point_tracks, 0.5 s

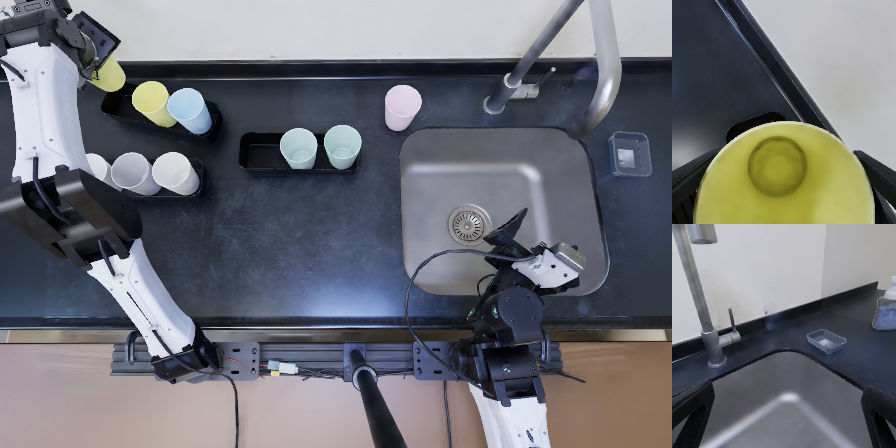R 345 14 594, 62 -74 27, 78 62 -9, 94. L -466 -314 679, -40 -28 87, 60 -80 1, 74. Camera 763, -1 -24 -97
0: (509.9, 290.1, 0.562)
1: (517.0, 211.3, 0.600)
2: (575.0, 254.5, 0.589)
10: (73.5, 48.3, 0.574)
11: (103.6, 37.5, 0.679)
12: (73.2, 77.1, 0.678)

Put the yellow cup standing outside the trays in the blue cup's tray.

0: (509.9, 290.2, 0.562)
1: (516.8, 211.4, 0.600)
2: (574.9, 254.5, 0.589)
10: (71.2, 51.5, 0.587)
11: (96.1, 41.0, 0.690)
12: (68.8, 79.0, 0.687)
